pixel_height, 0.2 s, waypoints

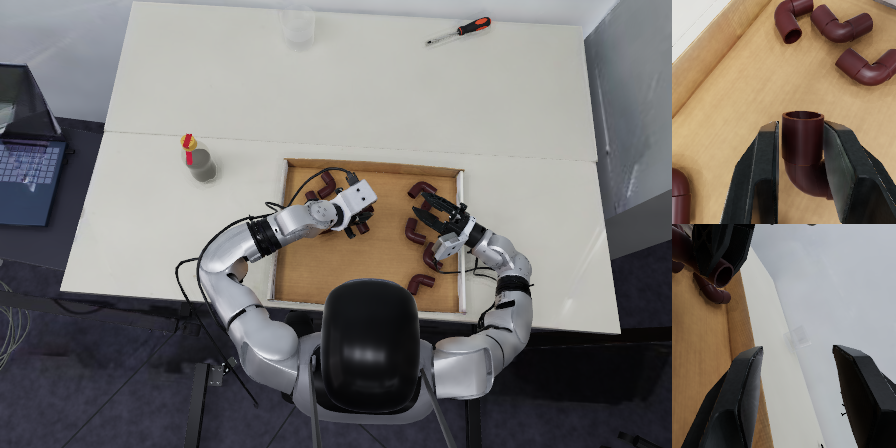R 187 879 337, -84 -2 55, 25 -90 34, 37. L 78 921 339, 66 67 35, 47 1 -88, 22. Camera 1003, 2 95 32, 100 -2 0

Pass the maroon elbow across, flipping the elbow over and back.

R408204131462490535501 L369194134519473452487
